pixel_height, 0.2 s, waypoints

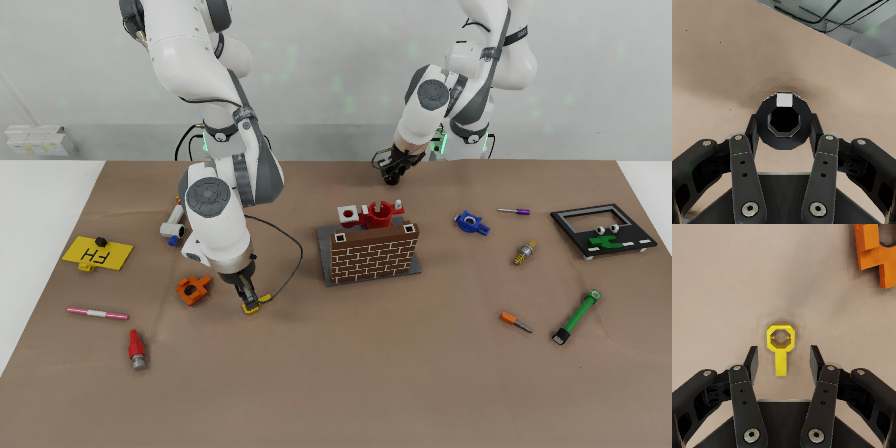R -197 816 415, -1 100 0, -48 -1 87, 53. L 175 834 813, -10 96 25, 91 -1 41, 47. Camera 876, 1 80 60, 100 -1 0

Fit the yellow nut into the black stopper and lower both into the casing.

R246295060500500500499 L395173046499500500460
